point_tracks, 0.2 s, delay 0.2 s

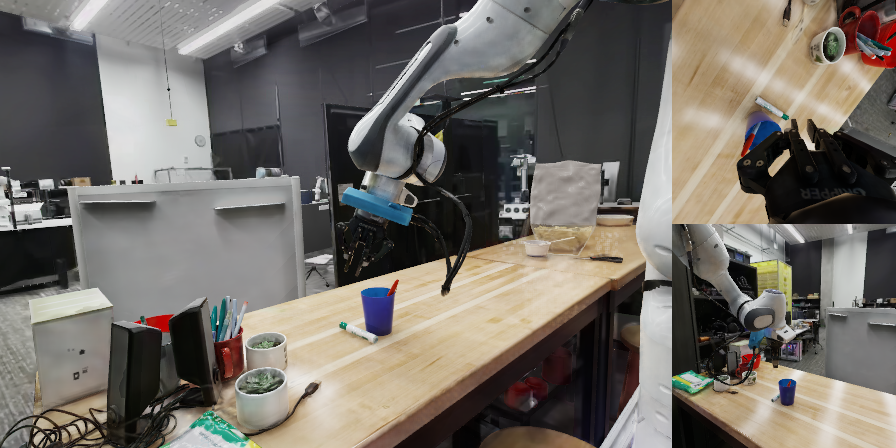R 39 98 795, -31 93 19, -92 -34 17, 22. Camera 358, -4 -99 -12
0: (371.0, 217.7, 0.772)
1: (362.1, 271.3, 0.791)
2: (344.6, 264.5, 0.798)

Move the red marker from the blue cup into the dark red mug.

0: (418.5, 217.6, 0.810)
1: (406.9, 269.1, 0.821)
2: (391.2, 261.2, 0.842)
